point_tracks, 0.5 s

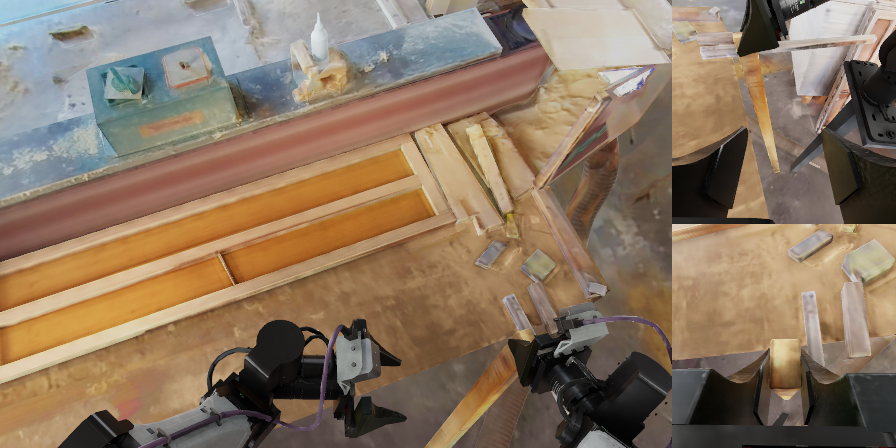R 296 187 840, -30 -57 76, 95 -17 24, 25. L 84 230 745, 99 6 14, 3 81 -59, 75. Camera 882, -1 -47 -88
0: (570.6, 404.8, 0.749)
1: (510.1, 345.0, 0.835)
2: (534.7, 338.6, 0.846)
10: (310.7, 386.1, 0.728)
11: (399.1, 422.5, 0.717)
12: (392.4, 355.5, 0.773)

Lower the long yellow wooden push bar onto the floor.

0: (573.2, 393.9, 0.754)
1: (521.4, 333.5, 0.844)
2: (532.5, 331.0, 0.849)
10: (310.8, 386.2, 0.728)
11: (399.3, 422.1, 0.717)
12: (392.4, 355.4, 0.772)
